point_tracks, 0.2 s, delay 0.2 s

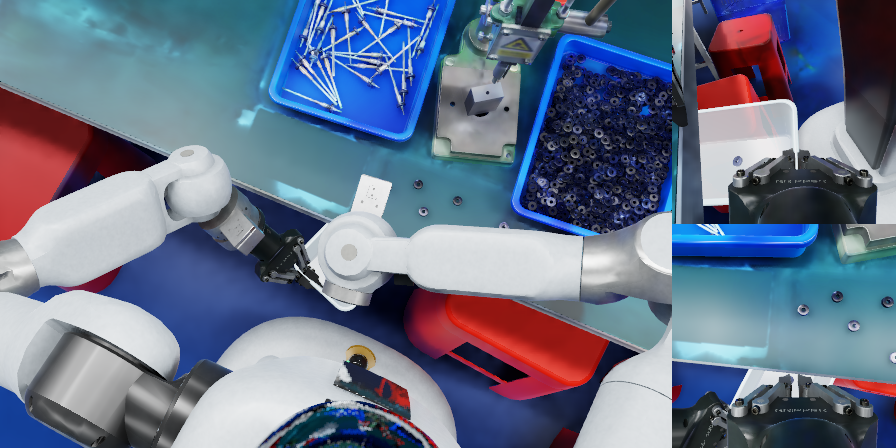R 41 18 1244, 7 -5 100, 96 29 -5, 9. L -26 101 1315, 59 52 62, -67 74 2, 3. Camera 1241, 0 -17 -99
0: (360.3, 241.1, 1.124)
1: (354.1, 233.0, 1.245)
2: (372.2, 238.5, 1.243)
10: (272.3, 249.8, 1.241)
11: (315.1, 292.7, 1.316)
12: (324.8, 282.0, 1.315)

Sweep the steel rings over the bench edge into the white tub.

0: (385.3, 182.4, 1.128)
1: (376.7, 178.8, 1.248)
2: (395.3, 184.6, 1.247)
10: (272.8, 249.9, 1.241)
11: (316.3, 292.1, 1.316)
12: (324.7, 282.9, 1.315)
